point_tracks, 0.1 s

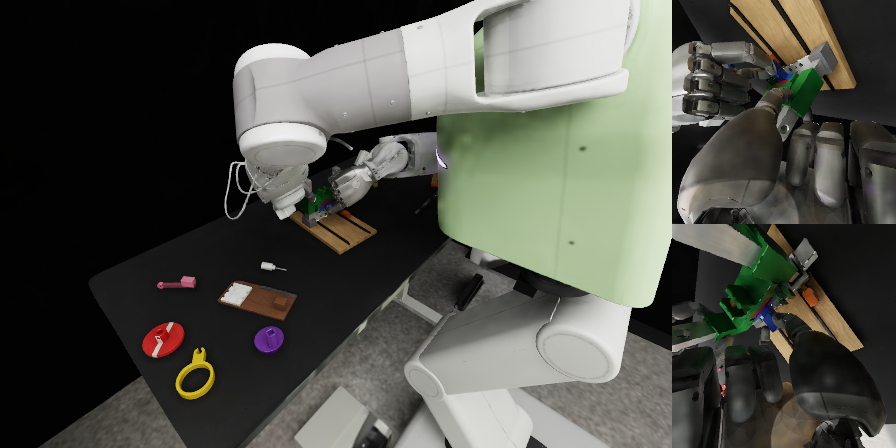R -7 -55 927, -52 28 80, 74 -31 59, 14, tips -41 -85 194, -41 -106 195, -24 -79 96, -4 -83 91, 16 -88 80. L -85 -77 902, 41 48 78, -68 -41 61, 30, tips -44 75 197, -44 115 197, -25 76 99, -5 79 94, 14 82 85. Camera 564, 0 -82 -57
0: (356.7, 190.7, 0.831)
1: (329.3, 207.1, 0.917)
2: (337.7, 203.9, 0.937)
3: (-0.041, -0.085, 0.194)
4: (-0.041, -0.106, 0.195)
5: (-0.024, -0.079, 0.096)
6: (-0.004, -0.083, 0.091)
7: (0.016, -0.088, 0.080)
10: (284.7, 172.5, 0.808)
11: (301.7, 194.6, 0.917)
12: (312.3, 200.7, 0.887)
13: (-0.044, 0.075, 0.197)
14: (-0.044, 0.115, 0.197)
15: (-0.025, 0.076, 0.099)
16: (-0.005, 0.079, 0.094)
17: (0.014, 0.082, 0.085)

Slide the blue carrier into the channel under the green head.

0: (356.9, 190.8, 0.831)
1: (328.2, 207.4, 0.915)
2: (338.7, 203.5, 0.940)
3: (-0.042, -0.084, 0.194)
10: (284.7, 172.5, 0.808)
11: (304.8, 196.3, 0.908)
12: (309.1, 198.8, 0.896)
13: (-0.045, 0.075, 0.197)
